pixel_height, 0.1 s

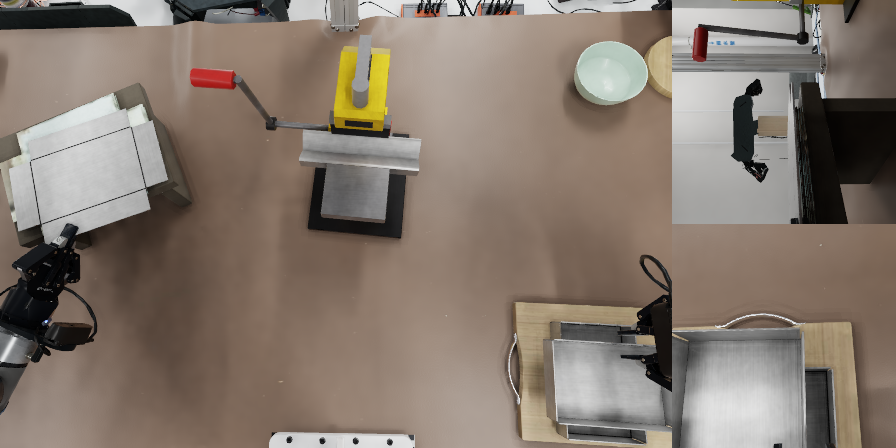R 422 697 -32, -22 97 -5, 6 7 100, 32. L -489 673 153, 36 2 93, 0 100 -2, 3. Camera 833, -5 97 23, 100 5 0

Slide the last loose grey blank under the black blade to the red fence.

R631336176467510513501 L079236174506506500497
